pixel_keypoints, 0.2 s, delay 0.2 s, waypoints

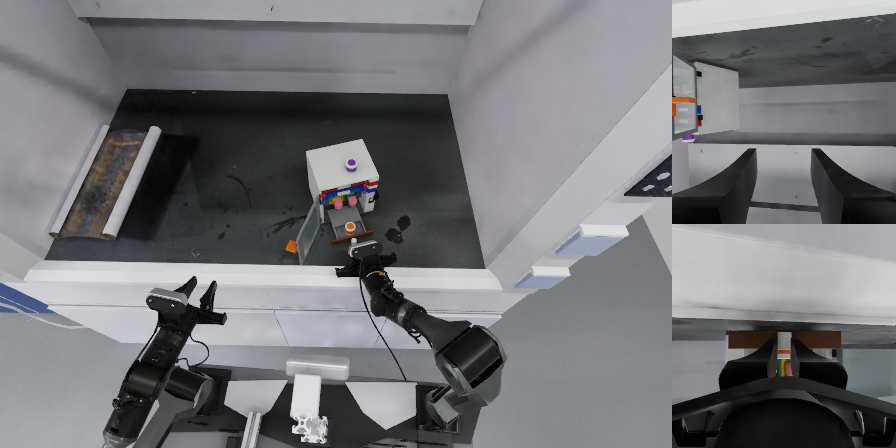R 61 72 1013, -25 -49 83, -96 23 -15, 12. L -298 137 818, 19 -65 74, -98 -19 8, 41. Camera 940, 1 -51 -86

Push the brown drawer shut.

R536578499526536499517540500 L347671547353595530382601531
